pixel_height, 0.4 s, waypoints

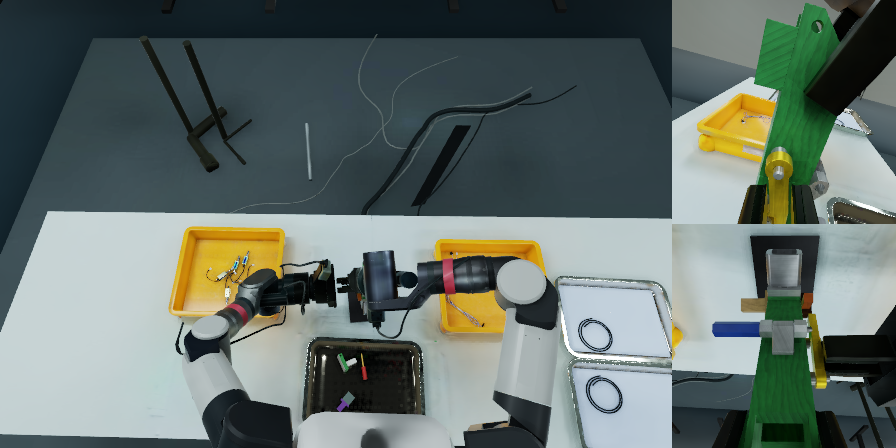R 72 1032 362, -2 93 36, -100 0 -7, 36. L 32 1098 369, 100 0 8, 7 -24 -97, 11. Camera 1309, -2 89 45, 100 2 0

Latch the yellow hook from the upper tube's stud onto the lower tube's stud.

R370279277500500500464 L355283211513500501489
